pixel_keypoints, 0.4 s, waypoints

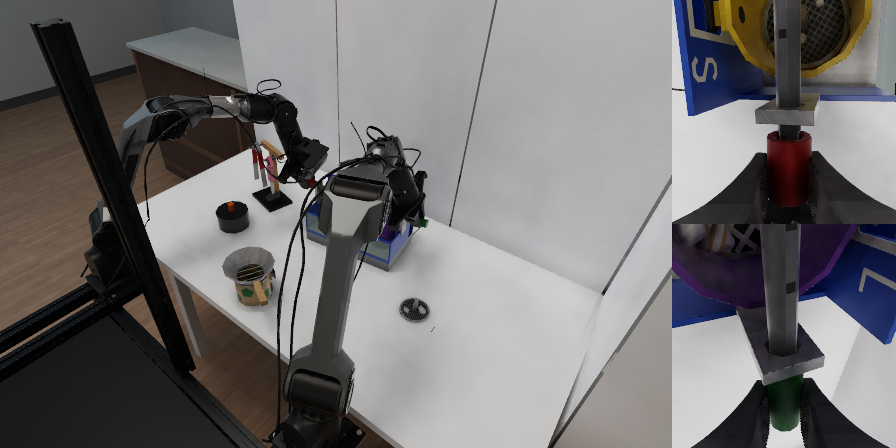R 192 -12 1007, 42 60 68, 49 -78 39, 20. L -76 -114 1139, 23 69 68, -52 68 -51, 24. Camera 764, 0 -78 -63

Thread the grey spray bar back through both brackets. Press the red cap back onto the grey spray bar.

R563441501576496506580486499 L462384493474442498478435487
